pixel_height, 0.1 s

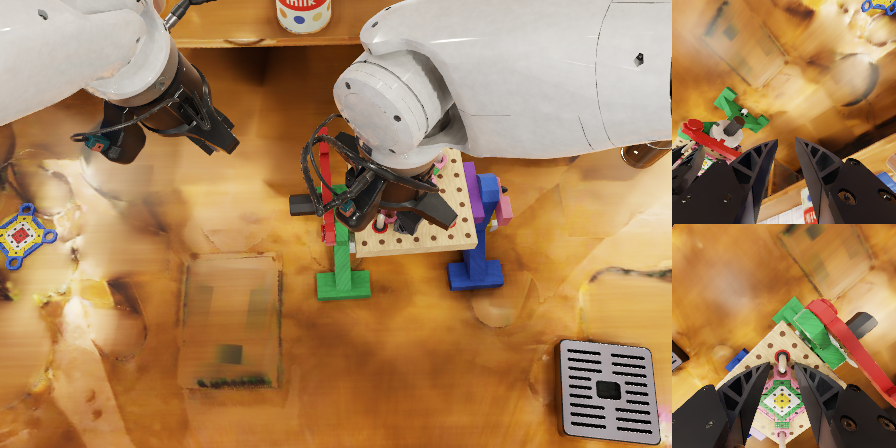R 62 630 306, 1 100 2, -76 -1 64, 31. L -137 564 367, 17 96 21, -77 -1 64, 31. Camera 784, 0 91 42, 100 0 0

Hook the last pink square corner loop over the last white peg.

R390210153500500500496 L210133220500500500501
